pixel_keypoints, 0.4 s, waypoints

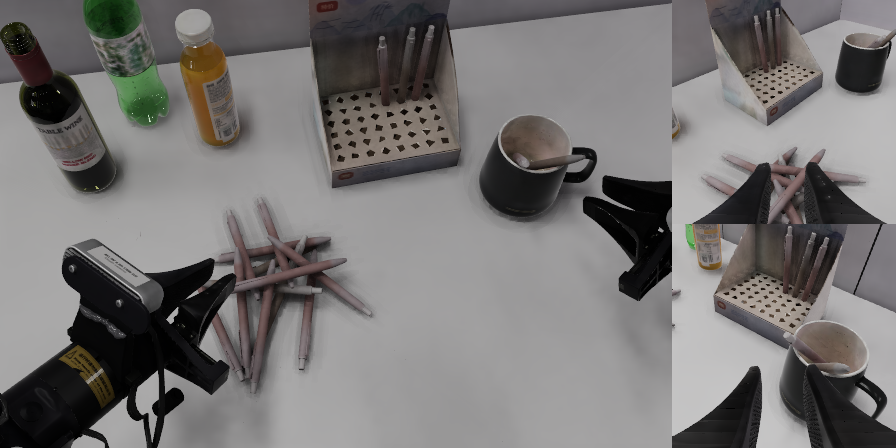R 252 -23 631, -64 -43 64, 70 -66 26, 22. L -109 50 594, 55 -48 68, 80 53 -28, 18. Camera 697, 0 -50 -87

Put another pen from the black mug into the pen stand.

R837571552726484569752439540 L226781451359652453330619453
